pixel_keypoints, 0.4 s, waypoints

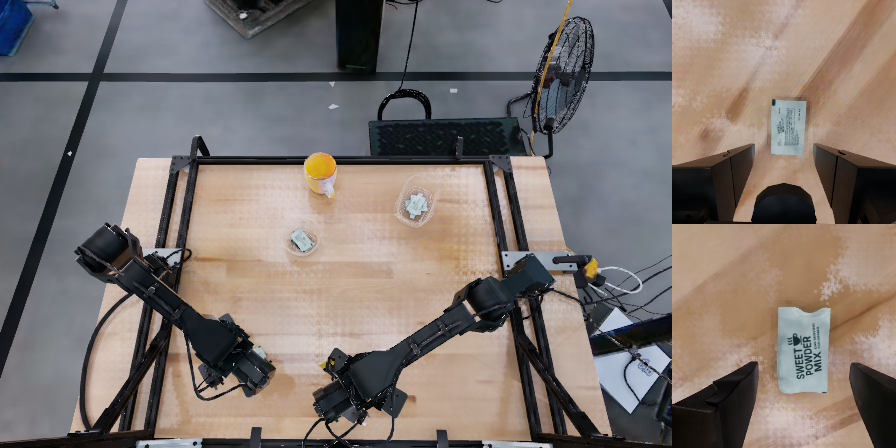R 62 361 921, 1 41 91, -84 -49 23, 48. L -210 310 946, 1 41 91, 57 75 -34, 49. Camera 1025, -1 -41 -91

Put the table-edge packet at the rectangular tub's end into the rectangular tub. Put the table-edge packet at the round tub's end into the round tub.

R529733523540752520512724521 L406689524424718520408678522
